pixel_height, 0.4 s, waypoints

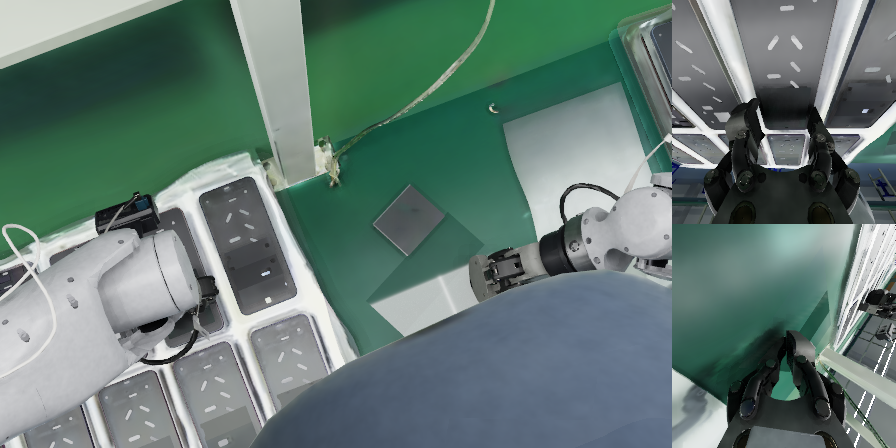R 174 1059 120, -68 71 -19, -70 -71 -12, 0. L -187 1037 93, -2 100 1, 94 1 35, 62. Camera 1068, 0 98 18, 100 0 0

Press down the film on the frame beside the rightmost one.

R481288002499501499500 L180303047500501501473
